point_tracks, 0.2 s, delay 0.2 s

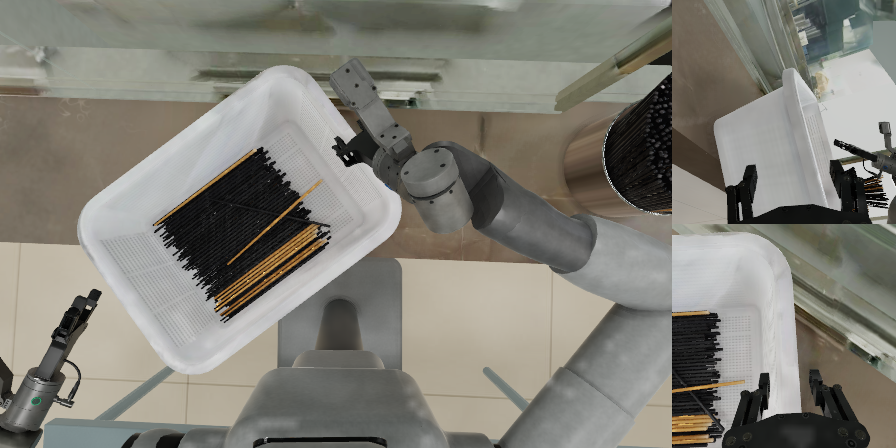R 26 -149 639, -34 -44 83, 80 -60 1, 40. L -438 132 683, 41 -90 15, 29 -3 -96, 72. Camera 837, -2 -3 -100
0: (383.8, 155.3, 0.539)
1: (337.1, 144.7, 0.639)
2: (366.2, 122.9, 0.639)
10: (52.4, 363.4, 0.665)
11: (78.5, 303.1, 0.638)
12: (95.6, 294.7, 0.727)

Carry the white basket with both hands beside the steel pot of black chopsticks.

0: (383.7, 155.3, 0.539)
1: (337.0, 144.7, 0.639)
2: (366.2, 122.8, 0.639)
10: (70.2, 374.5, 0.666)
11: (80.3, 315.2, 0.624)
12: (113.3, 304.9, 0.716)
